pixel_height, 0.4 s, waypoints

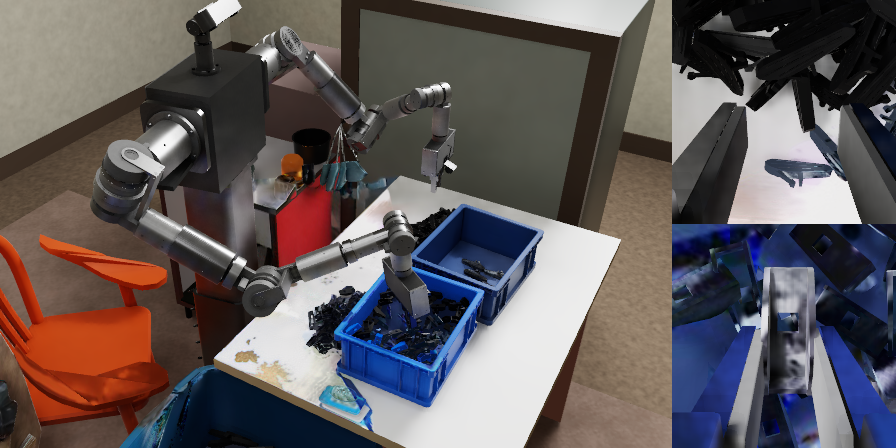R 186 1228 1372, 18 98 1, 38 -6 -93, 13. L 297 1149 1881, 1 100 0, -46 0 -89, 28. Camera 1332, 0 56 83, 100 0 0

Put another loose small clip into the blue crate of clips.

R411322097500500500511 L436186183500500500501
